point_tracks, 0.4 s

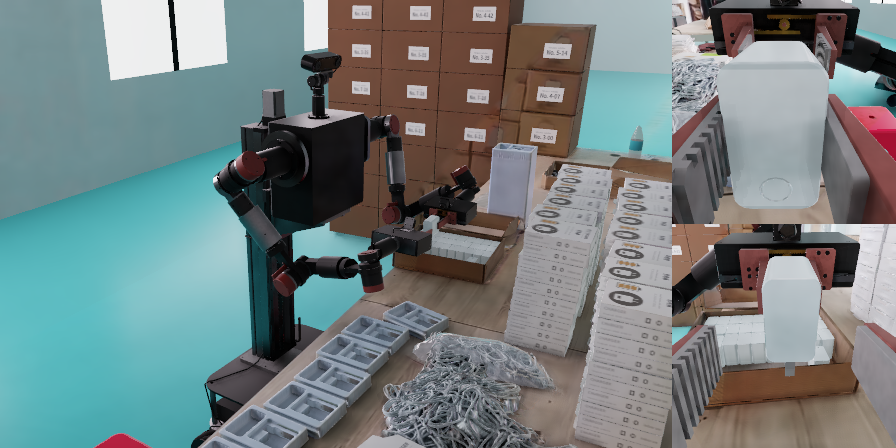R 241 21 1808, 55 -20 81, 83 18 -52, 51. L 291 -1 1876, -55 36 -75, -83 -19 52, 28. Base. Camera 859, 0 -94 -34
0: (400.5, 240.5, 1.711)
1: (409.2, 229.0, 1.827)
2: (431.4, 233.6, 1.790)
10: (451.0, 209.7, 1.966)
11: (426.9, 222.1, 1.888)
12: (441.6, 225.1, 1.863)
base: (0.000, 0.000, 0.000)

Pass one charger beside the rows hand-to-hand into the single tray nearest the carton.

0: (402.0, 243.2, 1.717)
1: (411.2, 227.9, 1.829)
2: (432.7, 232.7, 1.794)
10: (450.1, 212.3, 1.964)
11: (430.2, 223.2, 1.876)
12: (436.4, 224.5, 1.865)
